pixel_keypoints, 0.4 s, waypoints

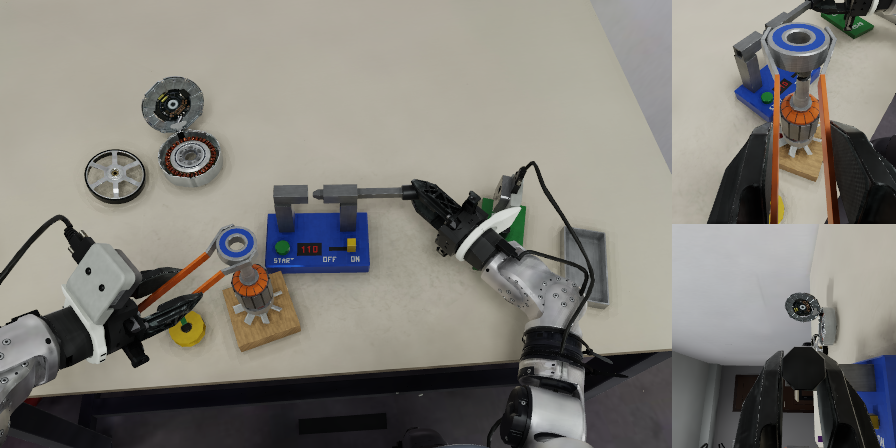R 106 -43 697, -67 -64 37, 0 50 87, 19. L -155 64 541, 67 -28 69, 65 66 -36, 30. Camera 687, 0 -50 -87

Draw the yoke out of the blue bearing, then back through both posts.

R641542499573440501569462496 L235689540358615527348595508
